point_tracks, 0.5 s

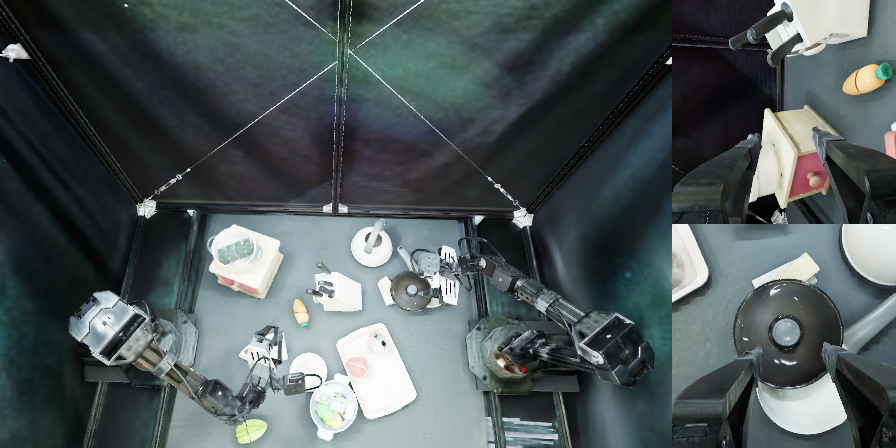R 235 164 1178, -55 32 77, 10 -89 45, 45. L -140 251 1044, 33 -63 71, 2 75 66, 40. Camera 1227, 2 -44 -90
0: (456.3, 273.9, 1.086)
1: (422.3, 295.8, 1.164)
2: (422.5, 273.1, 1.193)
10: (254.7, 371.4, 0.959)
11: (279.2, 335.4, 1.063)
12: (276.5, 320.7, 1.024)

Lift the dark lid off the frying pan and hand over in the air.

0: (443.3, 279.6, 1.122)
1: (411.4, 300.6, 1.200)
2: (411.8, 278.2, 1.229)
10: (254.7, 371.4, 0.959)
11: (279.2, 335.3, 1.063)
12: (276.6, 320.9, 1.025)
